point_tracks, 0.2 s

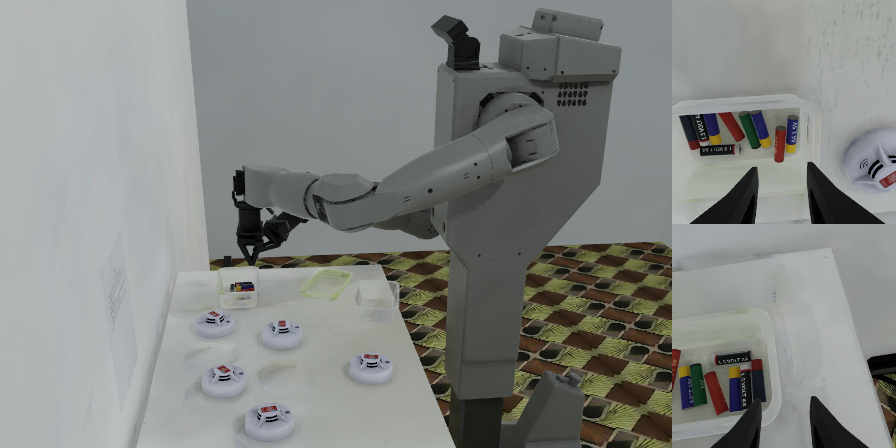R -221 66 2080, -74 64 20, 4 -26 96, 29. L -225 94 1942, 0 96 29, 7 29 -95, 30. Base. Camera 884, 0 -94 -34
0: (288.7, 220.0, 2.055)
1: (256.6, 249.8, 2.056)
2: (259.1, 244.7, 2.103)
10: (249.5, 215.9, 1.907)
11: (250.8, 262.6, 1.918)
12: (251.6, 256.2, 1.966)
base: (0.000, 0.000, 0.000)

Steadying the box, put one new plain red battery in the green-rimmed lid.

0: (288.6, 220.0, 2.055)
1: (256.6, 249.8, 2.055)
2: (259.0, 244.6, 2.104)
base: (0.009, 0.001, 0.000)
